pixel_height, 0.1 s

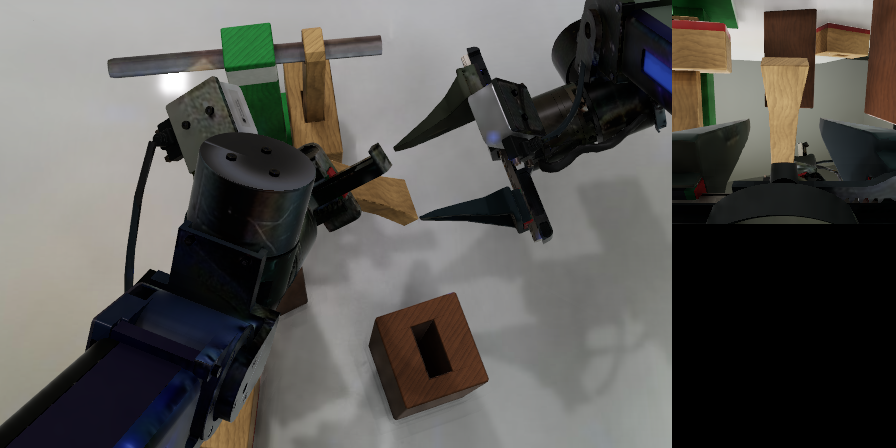R 71 663 239, -92 25 -29, 30 1 -95, 61. L -18 584 216, 24 70 68, -81 53 -26, 16. Camera 802, 0 96 29, 100 0 0

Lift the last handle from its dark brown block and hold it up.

R420179139500500500501 L312172218500500500484
